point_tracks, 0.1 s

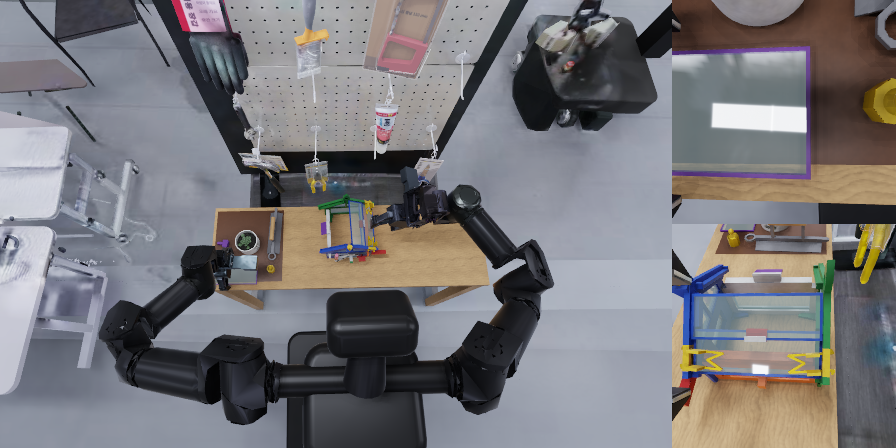R 146 6 1145, -50 31 81, 87 10 49, 75. L -379 169 1290, 0 31 95, 1 95 -31, 106. Camera 1354, 0 -32 -95
0: (406.7, 213.5, 1.047)
1: (369.6, 224.5, 1.121)
2: (393.7, 227.4, 1.168)
10: (219.6, 264.4, 1.176)
11: (228.5, 289.1, 1.270)
12: (231.4, 254.2, 1.309)

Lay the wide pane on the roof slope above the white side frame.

0: (406.7, 213.6, 1.047)
1: (369.4, 224.5, 1.121)
2: (393.8, 227.5, 1.168)
10: (220.5, 265.0, 1.183)
11: (229.3, 289.5, 1.277)
12: (232.3, 254.8, 1.317)
